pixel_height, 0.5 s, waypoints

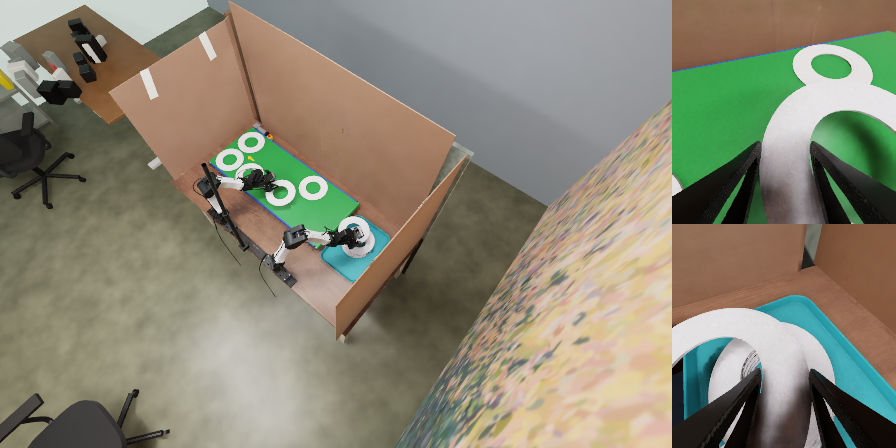R 143 1900 858, 72 63 30, 38 1 -93, 49. L -410 1876 1260, 69 60 40, 51 -1 -86, 50. Camera 2001, 0 89 45, 100 0 0

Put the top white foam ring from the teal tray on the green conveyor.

R350230111500490498496 L273180121498492501496
